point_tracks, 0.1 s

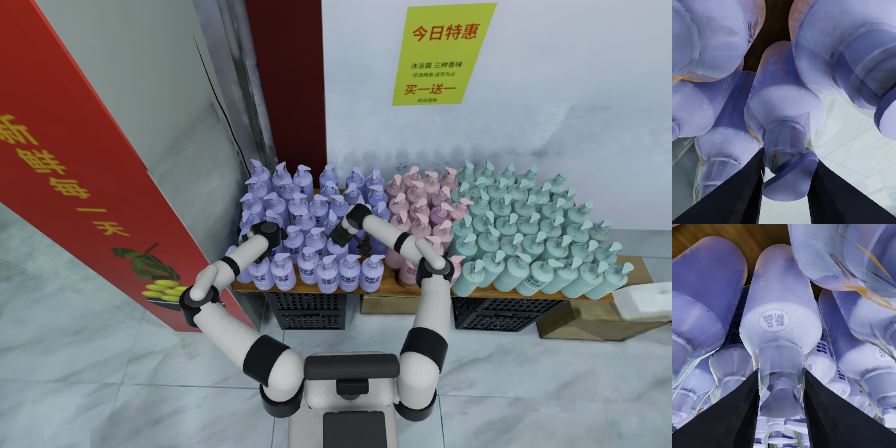R 8 52 1279, -27 32 91, -61 67 -42, 33. L -279 120 1238, -19 63 75, 55 70 -45, 30. Camera 1308, 0 -53 -85
0: (348.2, 228.0, 1.170)
1: (342.6, 233.3, 1.290)
2: (333.7, 243.2, 1.268)
10: (257.1, 237.7, 1.147)
11: (259.8, 263.7, 1.227)
12: (253.3, 253.0, 1.249)

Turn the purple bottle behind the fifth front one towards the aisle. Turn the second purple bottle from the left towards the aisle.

0: (348.1, 228.4, 1.171)
1: (341.6, 234.9, 1.289)
2: (334.6, 242.9, 1.271)
10: (257.0, 237.6, 1.149)
11: (258.9, 262.4, 1.230)
12: (253.8, 254.0, 1.248)
